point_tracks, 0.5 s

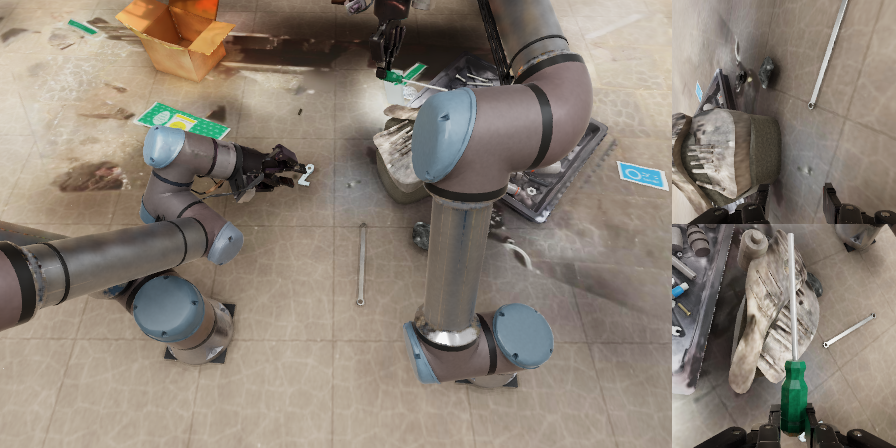R 109 -352 895, -5 76 65, -53 53 -66, 21. L -94 -112 899, 72 8 69, -62 53 58, 46. Camera 935, 1 -46 -89
0: (390.9, 13.1, 0.817)
1: (387.4, 68.6, 0.909)
2: (379.4, 73.5, 0.881)
10: (250.2, 166.2, 0.816)
11: (287.5, 184.0, 0.918)
12: (303.5, 166.9, 0.880)

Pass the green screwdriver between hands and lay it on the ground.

0: (355.1, 92.4, 0.858)
1: (328.7, 135.1, 0.927)
2: (322.8, 133.7, 0.913)
10: (250.6, 167.0, 0.817)
11: (287.9, 184.7, 0.919)
12: (303.8, 167.5, 0.881)
